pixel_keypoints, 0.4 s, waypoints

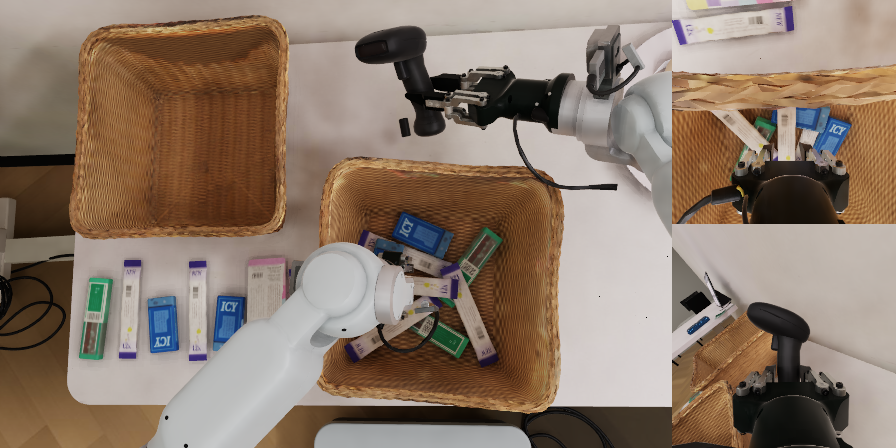R 110 -177 753, -82 -21 53, 53 -63 57, 35. L 109 91 846, 36 9 93, 8 -100 6, 39. Camera 905, -10 -15 -98

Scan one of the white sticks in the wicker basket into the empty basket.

R671312499579305513585294486 L550592515574565512572618512
